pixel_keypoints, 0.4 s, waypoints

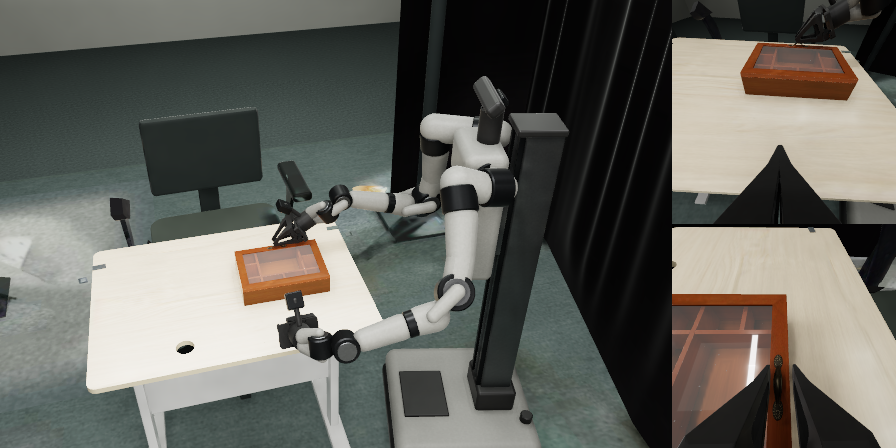R -186 52 1997, -82 56 13, -26 -56 79, 21. L -117 252 1678, -29 -21 93, 95 -19 25, 0. Base. Camera 1254, 0 -83 -56

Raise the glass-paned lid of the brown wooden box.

R471496502441533504439523500 L467669500459642500452645500 B500500500
